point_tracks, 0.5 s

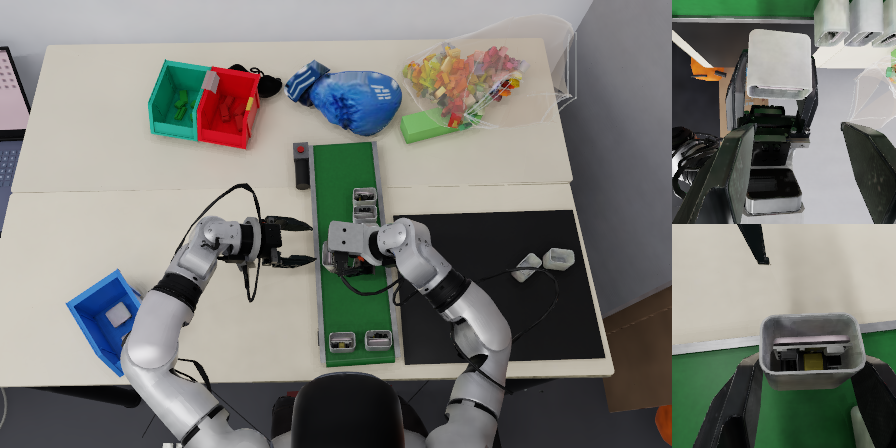R 1 57 935, -67 21 71, 5 -94 33, 46. L -47 33 892, 86 8 51, -14 -92 37, 50. Camera 1008, -1 -39 -92
0: (386.8, 243.8, 0.849)
1: (335.6, 275.1, 0.924)
2: (337.4, 238.6, 0.946)
10: (240.1, 239.0, 0.831)
11: (305.7, 224.5, 0.905)
12: (310.5, 263.6, 0.879)

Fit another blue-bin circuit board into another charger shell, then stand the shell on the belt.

0: (377.8, 268.7, 0.832)
1: (329.2, 269.0, 0.927)
2: (346.2, 245.7, 0.941)
10: (184.2, 245.7, 0.789)
11: (227.1, 224.3, 0.903)
12: (257.4, 238.1, 0.867)
